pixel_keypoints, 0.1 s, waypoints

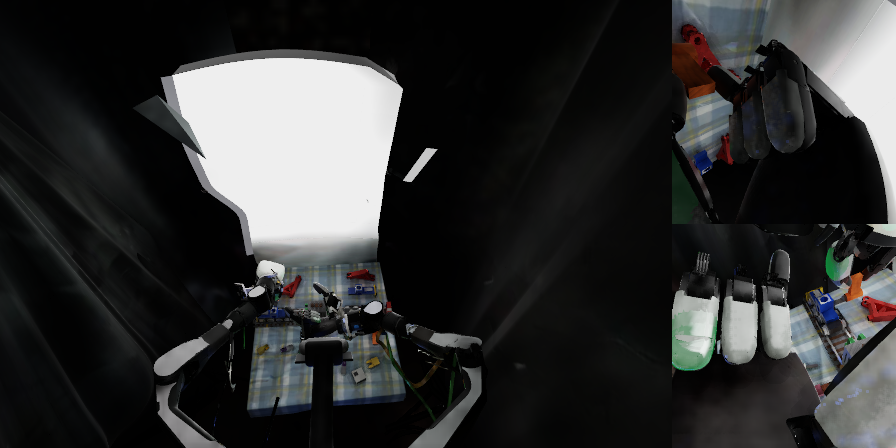R -105 230 1043, -56 -59 59, 75 -65 6, 91, tips 48 137 67, 57 19 76, 27 85 -6, 44 78 -15, 57 75 -29. L -224 245 1237, 36 60 72, -1 -77 64, 19, tips 38 -94 71, 42 -53 76, 19 -77 4, 34 -75 -9, 48 -74 -22. Camera 1183, -3 -64 -77

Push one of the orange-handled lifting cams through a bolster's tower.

R487656500451631500481592500t500499500i500501500 L422578498440598493438606502t500500500i500500500
